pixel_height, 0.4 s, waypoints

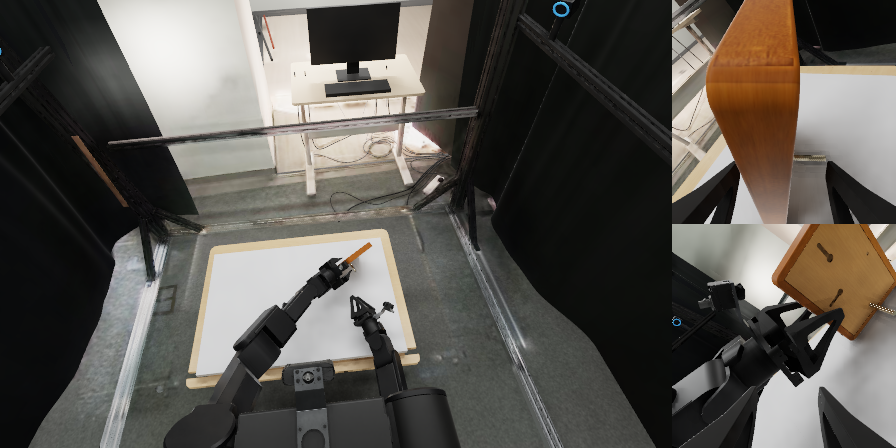R 33 1105 596, -45 -12 89, 45 83 34, 40. L -4 1118 749, 59 34 74, 58 45 -67, 56. Camera 1202, -3 76 65, 100 3 0

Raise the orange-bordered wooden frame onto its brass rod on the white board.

R356299097500500500501 L346265099502501498502
